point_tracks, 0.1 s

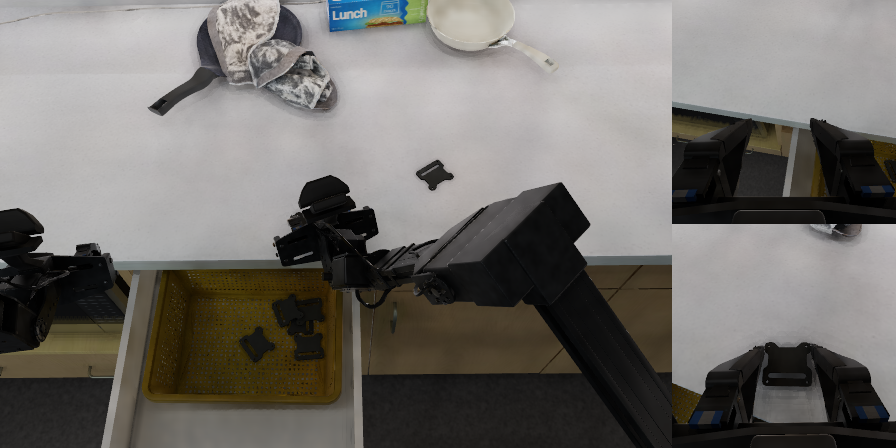R -39 -15 952, -28 -40 87, 94 -32 15, 49. L -363 42 830, -12 -36 92, 98 -16 7, 59. Camera 845, -2 -50 -87
0: (332.3, 247.8, 0.848)
1: (291.0, 221.6, 0.947)
2: (331.9, 207.9, 0.958)
10: (44.4, 295.6, 0.719)
11: (101.6, 249.9, 0.832)
12: (43.8, 259.3, 0.827)

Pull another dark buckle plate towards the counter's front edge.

0: (324.1, 260.2, 0.848)
1: (284.5, 233.1, 0.946)
2: (314.9, 220.4, 0.956)
10: (44.3, 295.6, 0.719)
11: (101.7, 249.8, 0.832)
12: (43.4, 259.3, 0.827)
